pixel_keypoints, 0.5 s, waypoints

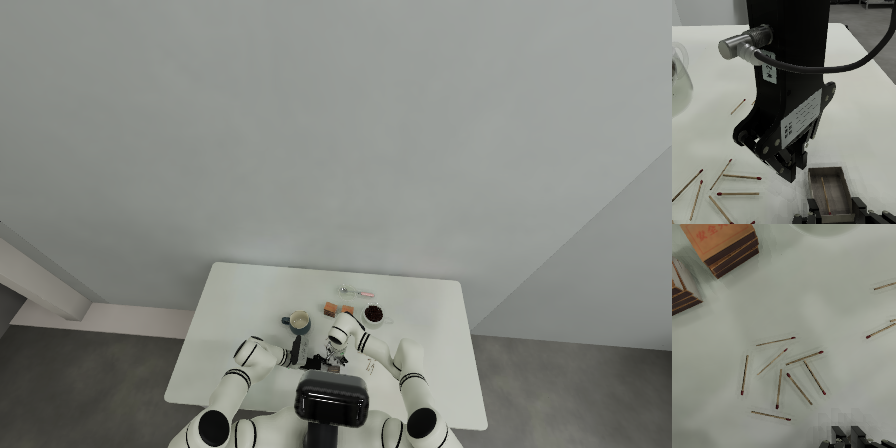R 5 532 1209, -3 62 78, 72 56 -41, 10. L -35 571 1207, 77 44 47, -7 78 -62, 31. Camera 1319, 3 -62 -79

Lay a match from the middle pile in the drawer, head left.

R505678525500690520509693527 L466707499491726503492709497
